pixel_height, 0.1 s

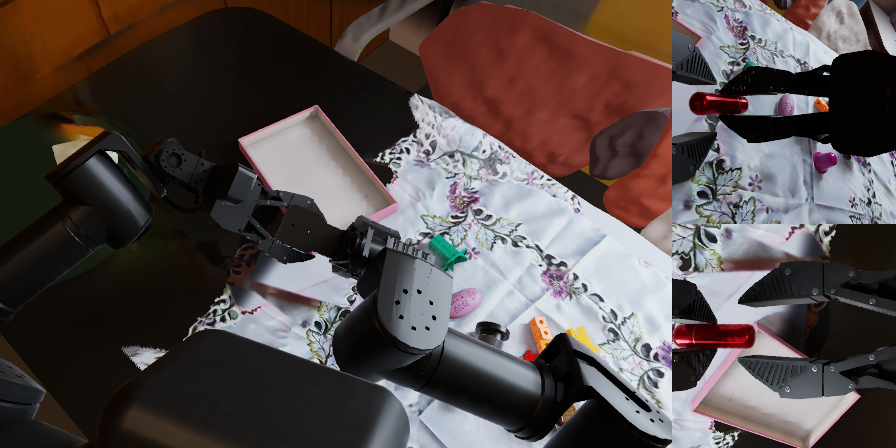R 15 753 448, -18 84 52, 38 -43 82, 22. L -36 732 456, 77 64 -3, -38 42 -82, 46. Camera 876, 0 83 55, 100 0 0

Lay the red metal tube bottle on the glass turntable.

R345251121500500500478 L318240140500500500499
